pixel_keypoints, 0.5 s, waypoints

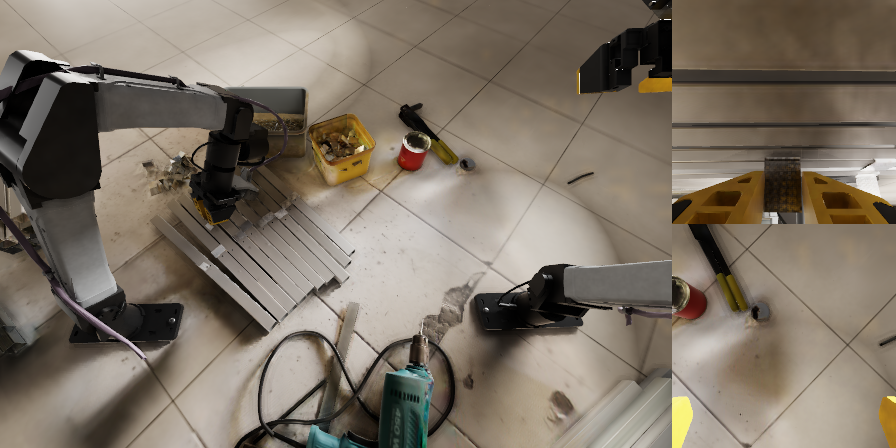R 421 -208 393, -4 -3 100, 100 -4 3, 94. L -278 -15 585, -39 77 51, 75 59 -31, 18. Camera 559, 1 -47 -88

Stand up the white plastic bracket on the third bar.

R884207500 L388422520384496521376485517
